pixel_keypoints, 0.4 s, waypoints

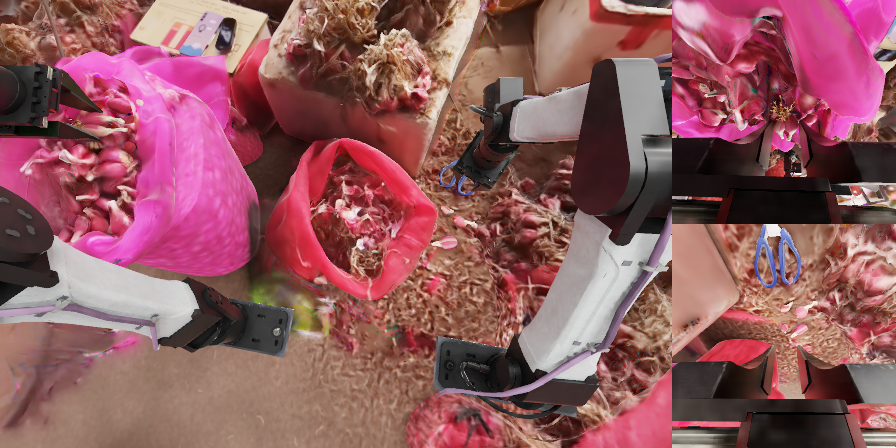R 305 -99 705, 22 9 97, 80 56 -23, 35. L -384 -156 473, -3 8 100, 2 -100 8, 40. Camera 871, -8 -27 -96

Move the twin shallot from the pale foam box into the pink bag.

R644415500620425501643446499 L180297519261326516256391512
